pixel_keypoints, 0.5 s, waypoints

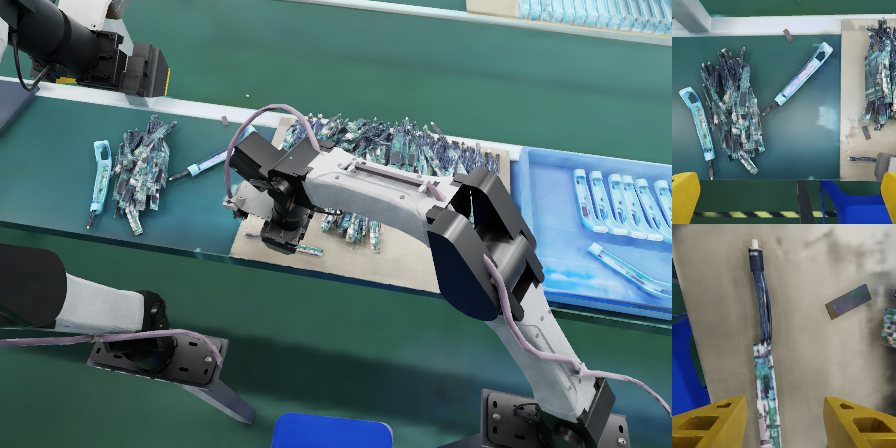R -89 11 770, -18 32 93, 31 -88 36, 38. L -288 -194 570, 6 1 100, 99 16 -6, 94. Camera 718, 0 -51 -86

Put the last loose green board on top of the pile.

R451483507440542504451495507 L220223500
